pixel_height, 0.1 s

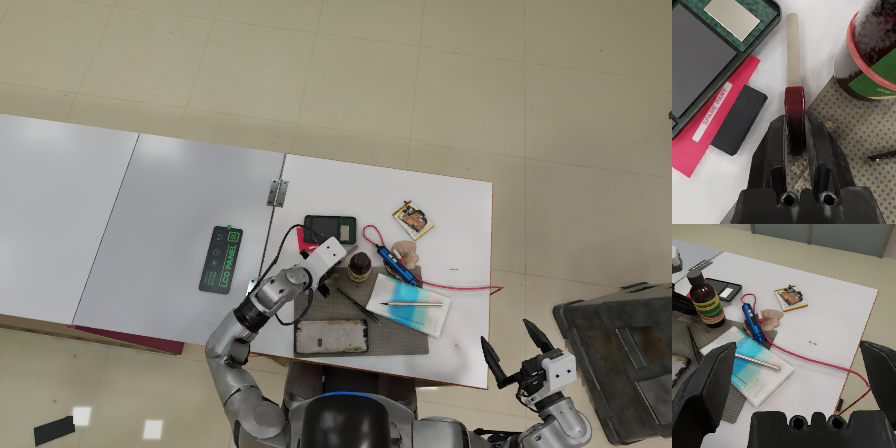R 319 807 98, -35 27 90, 94 4 35, 84. L 5 1002 272, 49 76 43, 66 -1 -75, 12. Camera 1017, 2 94 35, 100 -2 0

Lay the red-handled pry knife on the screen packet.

R506333211 L331265031500500499488
